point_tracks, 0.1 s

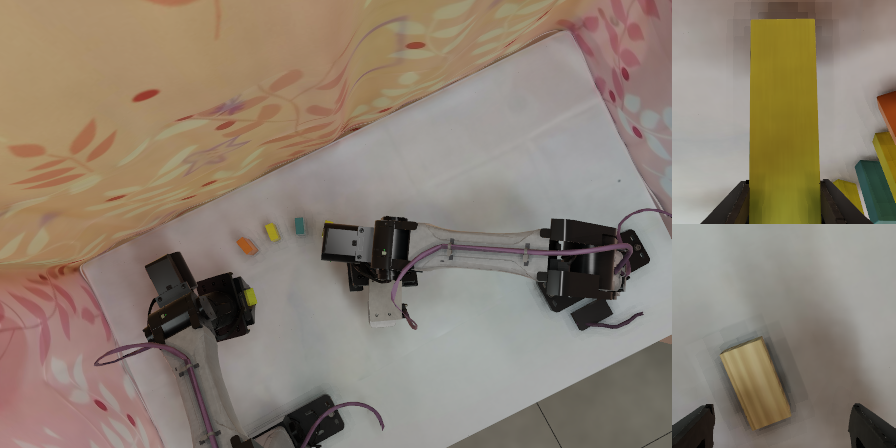R 73 95 1144, -4 35 93, -99 8 -7, 60. L -153 127 1133, 34 -8 94, -29 -96 2, 28. Camera 1227, 0 -6 -100
0: (385.3, 257.5, 1.032)
1: (400.8, 276.8, 1.147)
2: (355.0, 280.6, 1.141)
10: (210.3, 312.6, 1.021)
11: (242.5, 284.9, 1.134)
12: (250.5, 311.6, 1.133)

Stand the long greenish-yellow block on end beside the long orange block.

0: (388.5, 267.6, 1.037)
1: (408.1, 273.5, 1.155)
2: (363.4, 283.5, 1.154)
10: (198.2, 316.0, 1.019)
11: (238.0, 284.9, 1.125)
12: (247.9, 303.5, 1.123)
